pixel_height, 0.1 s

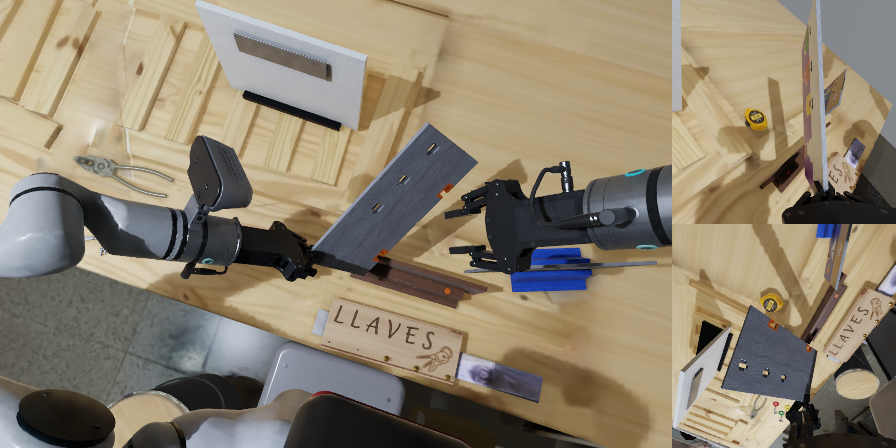R 133 445 95, -56 83 8, 11 17 -98, 33. L -29 605 96, 73 69 0, 41 -43 -80, 5. Camera 794, 0 97 22, 100 0 0

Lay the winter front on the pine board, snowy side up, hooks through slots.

R464231350500500500501 L326249208512513514495
